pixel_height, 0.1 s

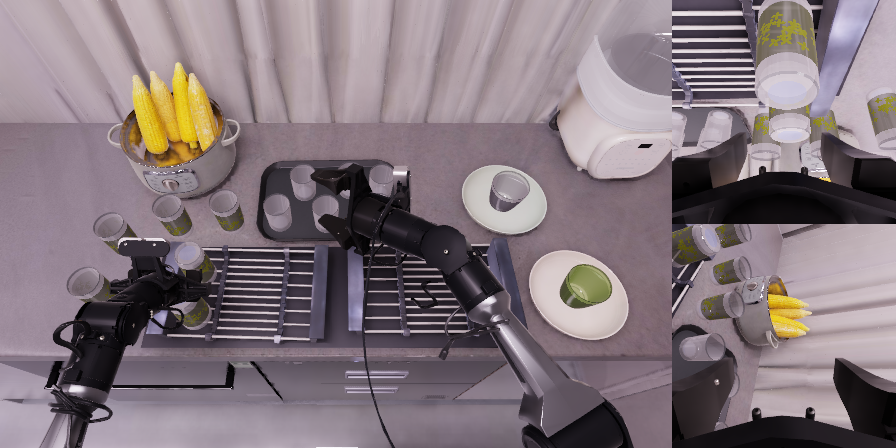R -27 566 387, -78 28 56, -10 -94 33, 84. L -299 703 313, 1 76 65, -100 -1 3, 69. Camera 859, -1 86 51, 100 1 0

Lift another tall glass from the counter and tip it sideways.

R324199293500500500501 L184256169499500500501
